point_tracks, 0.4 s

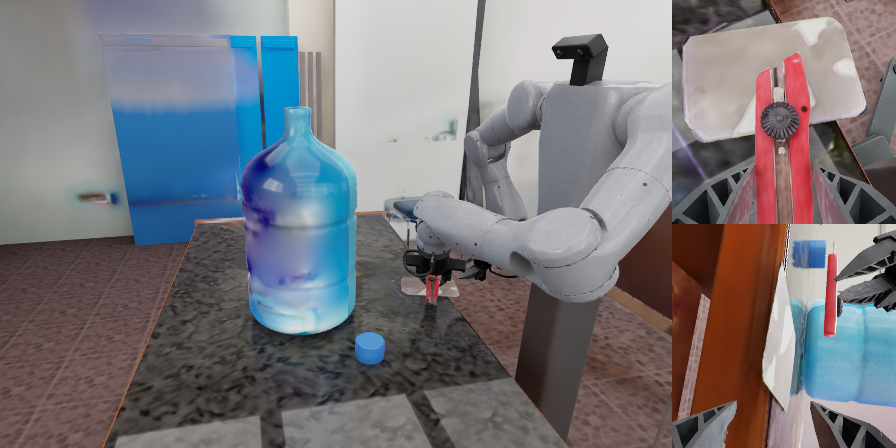R 360 135 1244, -83 35 -44, -14 -89 -44, 39. L 243 155 1082, 12 65 75, 97 9 -24, 31. Camera 571, 0 -94 -34
0: (488.3, 255.0, 1.297)
1: (460.5, 279.2, 1.257)
2: (460.3, 262.2, 1.231)
10: (435.2, 257.2, 0.992)
11: (443.2, 286.7, 1.076)
12: (422.5, 284.3, 1.088)

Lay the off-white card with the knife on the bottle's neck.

0: (483.2, 264.5, 1.287)
1: (454.1, 286.4, 1.243)
2: (454.6, 268.8, 1.220)
10: (434.9, 251.2, 1.030)
11: (435.0, 279.1, 1.119)
12: (427.1, 278.5, 1.122)
